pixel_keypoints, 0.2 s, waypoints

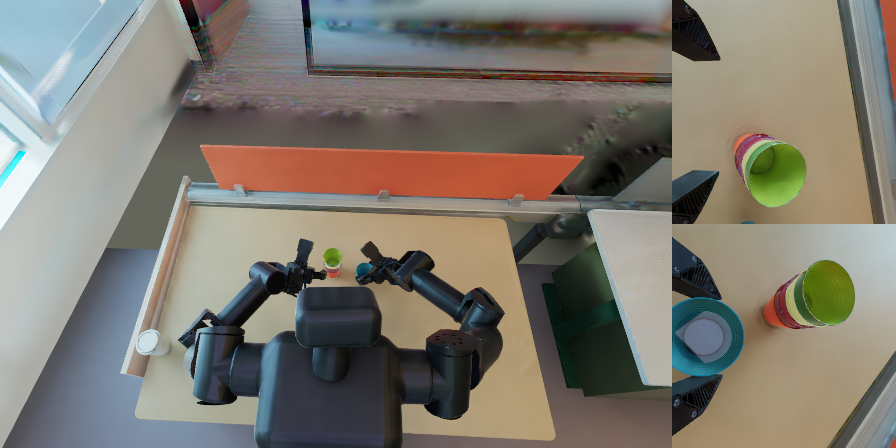R 115 193 1436, -37 13 92, 68 -64 36, 76. L -102 177 1406, 15 0 99, 96 24 -14, 103. Camera 1481, -1 -49 -87

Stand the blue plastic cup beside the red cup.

R536558517516573515528550514
